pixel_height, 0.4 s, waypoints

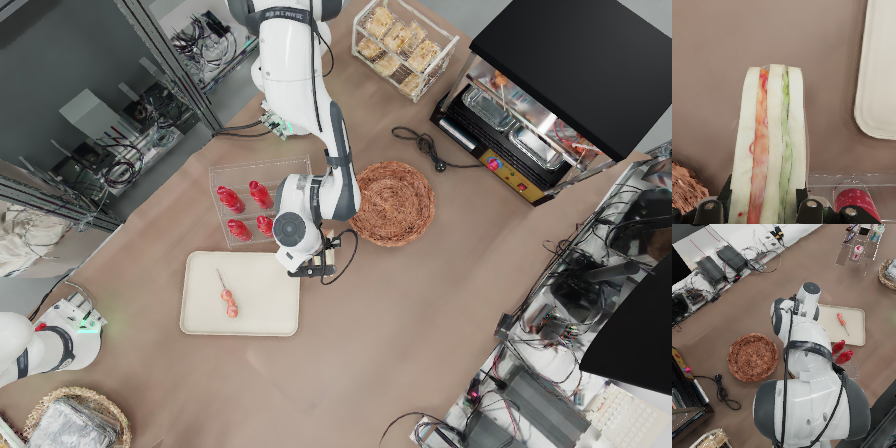R -41 1054 161, 16 99 4, -99 16 -3, 37. Camera 1214, 0 98 21, 100 0 0

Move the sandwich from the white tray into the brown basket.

R368207173497500497463
